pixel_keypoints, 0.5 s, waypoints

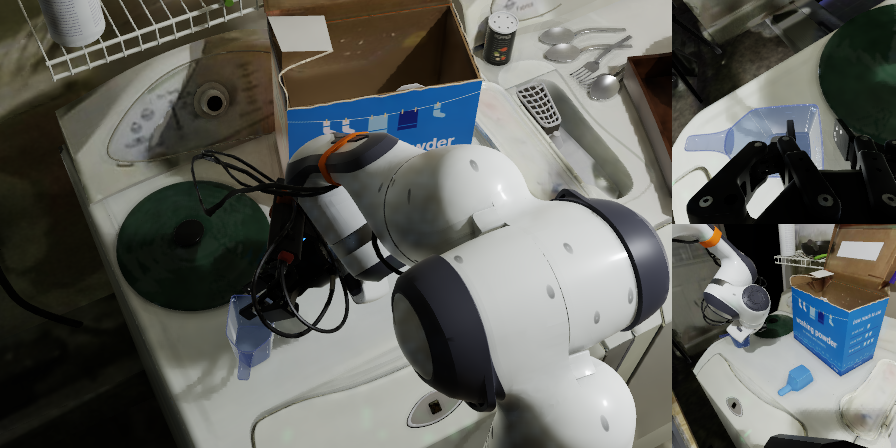R -121 109 1303, -73 47 50, 5 -69 72, 41. Camera 1193, 0 -57 -82

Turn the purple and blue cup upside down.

R475556500415622512415604490
